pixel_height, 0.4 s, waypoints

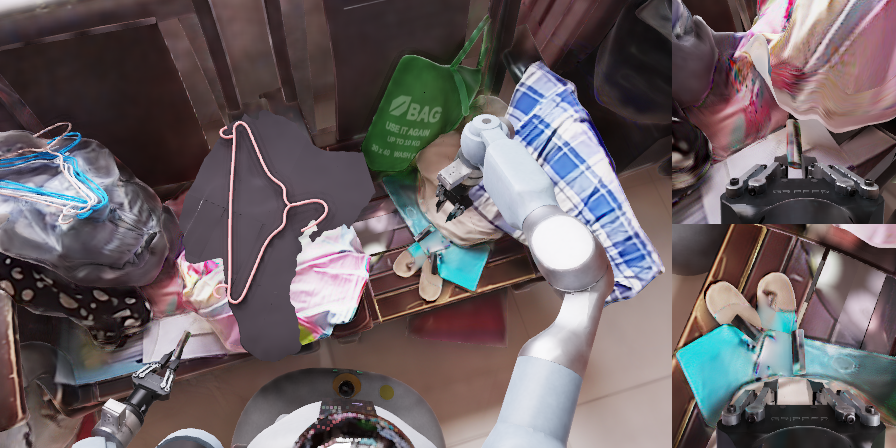R 268 1231 409, -11 97 -21, -60 11 79, 31. L -369 1240 76, 31 61 73, 92 0 -39, 15. Camera 1319, 0 95 30, 100 0 0

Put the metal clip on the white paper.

R440218058500497499501 L184351043500501500485
